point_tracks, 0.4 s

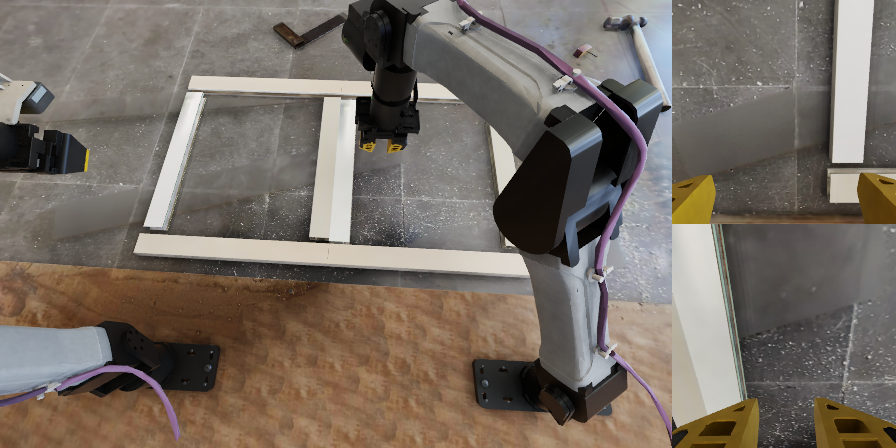R 83 -147 559, 1 35 94, 100 6 -3, 24. L -446 -101 479, 4 7 100, 100 4 -4, 69. Camera 566, -3 -37 -93
0: (390.7, 97.4, 0.447)
1: (368.4, 145.0, 0.560)
2: (392.1, 146.1, 0.558)
10: (-38.4, 133.2, 0.359)
11: (84.7, 162.2, 0.477)
12: (31.9, 160.5, 0.481)

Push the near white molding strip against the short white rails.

0: (368.9, 138.4, 0.427)
1: (353.3, 176.9, 0.541)
2: (374.3, 177.9, 0.540)
10: (-38.3, 133.2, 0.359)
11: (84.9, 162.3, 0.477)
12: (31.9, 160.5, 0.481)
